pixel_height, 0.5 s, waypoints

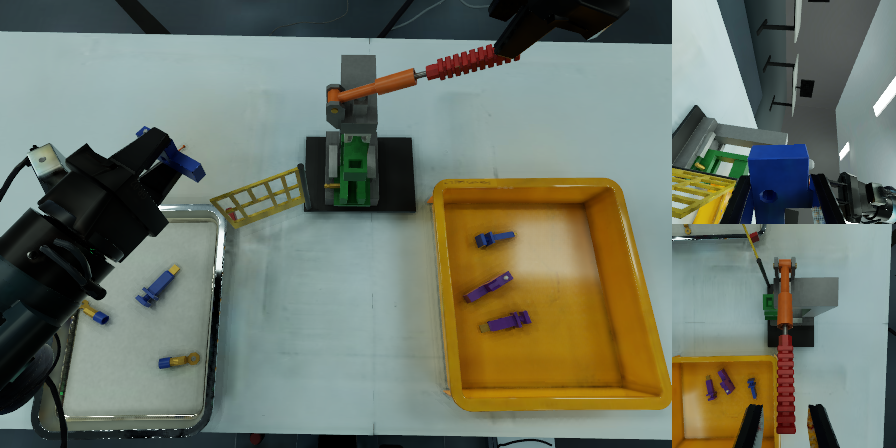R 153 256 261, -30 95 0, 1 0 100, 31. L -186 364 186, 52 18 84, 2 -98 19, 39. Camera 612, 1 96 29, 100 -1 0

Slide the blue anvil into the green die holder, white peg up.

R509023355500500500501 L185157266519517510461
